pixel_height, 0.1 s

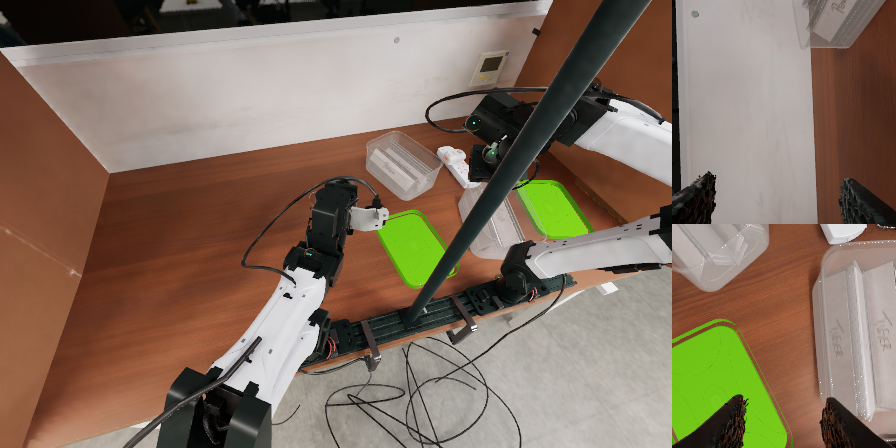R 325 420 466, 10 85 51, 99 -3 -14, 37. L 22 453 445, 20 22 95, 0 97 -23, 57. Camera 667, 0 79 61, 100 0 0

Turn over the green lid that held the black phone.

R481166267510509501493 L343197209509489501499
